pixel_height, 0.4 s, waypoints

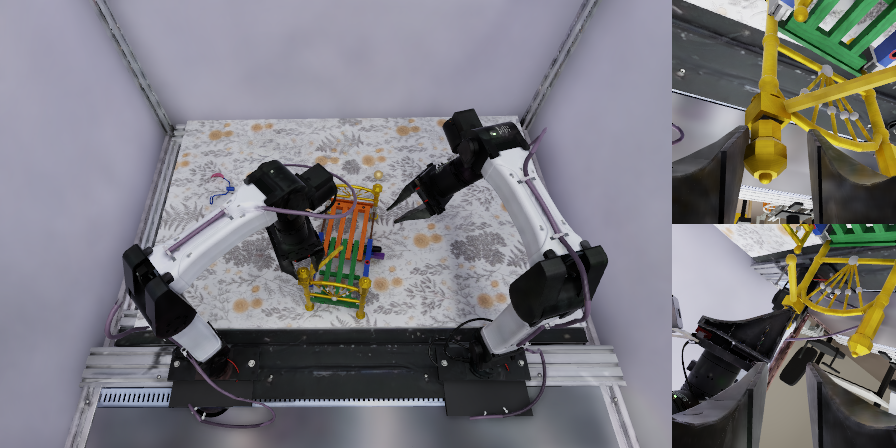R 113 674 424, -66 75 -2, 56 48 -68, 26. L -79 745 334, 1 100 1, 92 -1 40, 38. Camera 949, -2 86 51, 100 2 0

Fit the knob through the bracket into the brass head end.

R397212275500500500501 L300270204499497501499
